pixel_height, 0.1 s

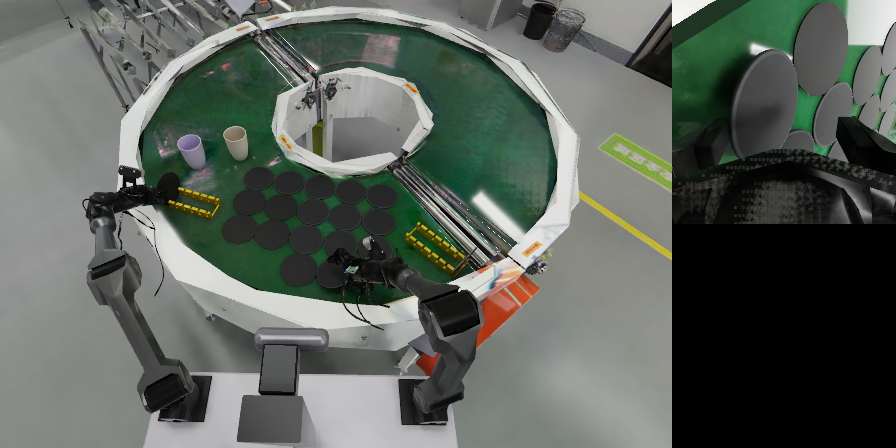R 44 946 479, -57 73 38, -61 -69 39, 82. L -544 921 744, 30 59 75, -95 10 31, 25. Camera 1011, 2 83 56, 100 -3 0

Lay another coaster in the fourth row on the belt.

R344271068504502499502 L159191092501501500475
